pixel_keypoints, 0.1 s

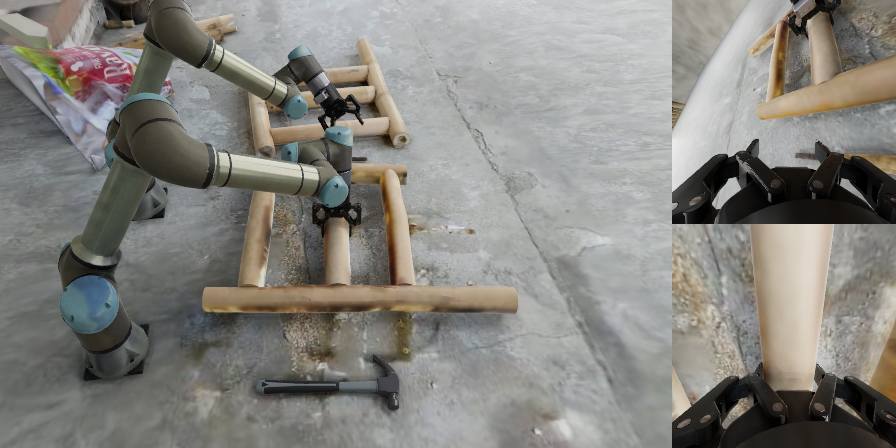R 2 32 1473, -1 87 49, 100 1 0, 76. L 54 -314 1693, 57 80 18, -78 47 40, 88. Camera 1119, 0 -71 -71

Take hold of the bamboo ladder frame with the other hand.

R501457494492511494511511494 L495316500503373494528345500
